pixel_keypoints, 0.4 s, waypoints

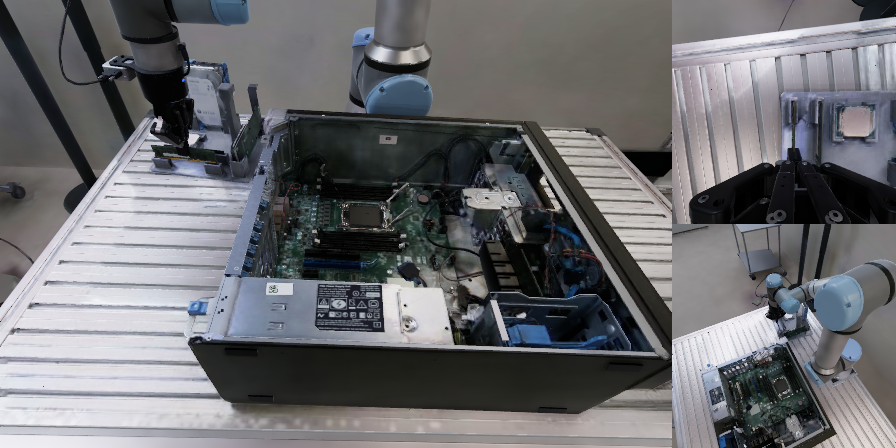R -306 -150 696, -8 68 73, 13 -72 69, 2. Camera 468, 4 -69 -72

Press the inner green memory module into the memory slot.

R333308506347396508351389502
